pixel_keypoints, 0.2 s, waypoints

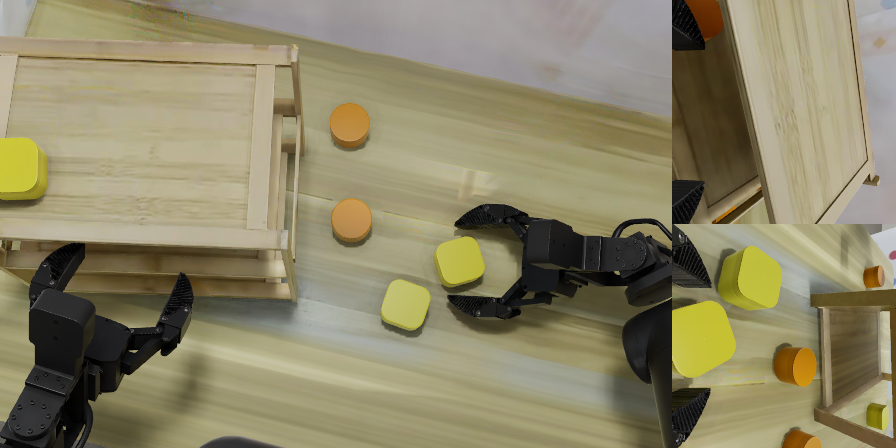R 153 49 1198, -78 2 62, 11 -98 18, 87. L -214 35 1006, 23 -67 71, 95 30 -3, 105. Camera 1207, 0 -18 -98

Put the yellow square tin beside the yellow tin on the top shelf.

R704557500615622500622493500
